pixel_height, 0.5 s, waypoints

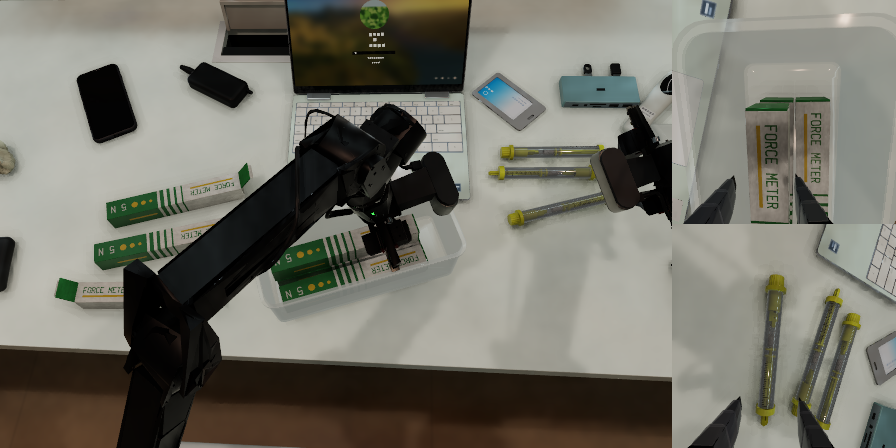R 333 751 426, -48 86 17, -28 -34 90, 37. L 14 752 377, 18 97 15, 27 9 -96, 38. Camera 850, -6 89 45, 100 7 0

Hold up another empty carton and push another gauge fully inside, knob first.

R624178082480505497501 L339220126489502494517
